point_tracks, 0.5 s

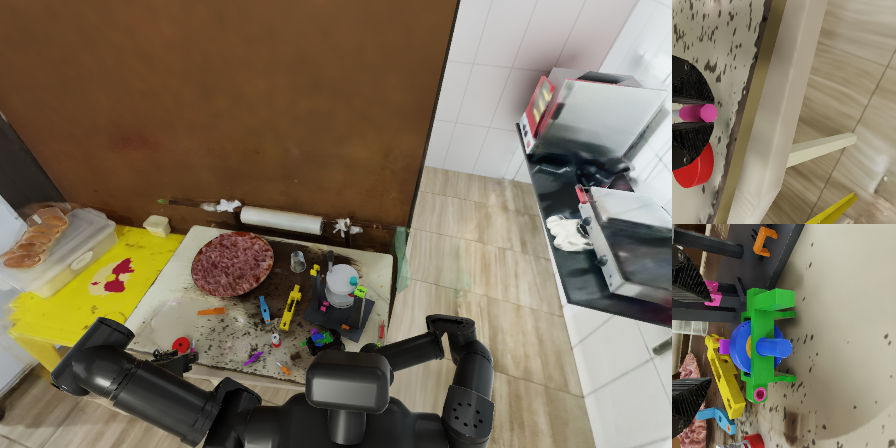R -54 399 1133, -31 -9 95, -92 28 -28, 64. L -517 471 1137, -11 22 97, -98 12 -14, 15. Camera 1207, 2 -68 -73
0: (330.9, 352.7, 1.019)
1: (331.7, 332.2, 1.144)
2: (309.7, 341.2, 1.121)
10: (178.3, 363.4, 1.020)
11: (185.6, 357.4, 1.134)
12: (195.8, 355.6, 1.139)

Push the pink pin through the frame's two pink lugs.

0: (333.5, 342.4, 1.004)
1: (336.0, 329.9, 1.131)
2: (313.7, 338.9, 1.108)
10: (176.0, 360.9, 1.006)
11: (185.7, 354.6, 1.120)
12: (191.7, 353.6, 1.123)
